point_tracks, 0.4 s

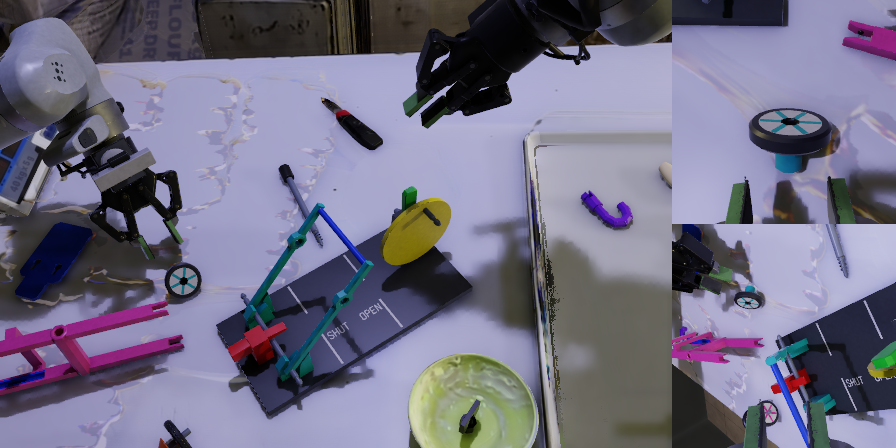R 105 -140 829, -64 50 58, 77 41 50, 23. L -259 30 1014, 43 86 27, -81 50 -31, 42. Camera 846, -9 -62 -78
0: (498.8, 44.7, 0.759)
1: (409.2, 100.3, 0.818)
2: (434.4, 117.8, 0.840)
10: (120.5, 173.2, 0.982)
11: (143.6, 254.9, 1.005)
12: (180.3, 233.7, 1.024)

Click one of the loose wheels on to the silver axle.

0: (498.9, 44.7, 0.759)
1: (409.2, 100.2, 0.818)
2: (434.5, 117.8, 0.840)
10: (119.9, 173.5, 0.984)
11: (142.3, 254.9, 1.008)
12: (178.9, 234.4, 1.026)
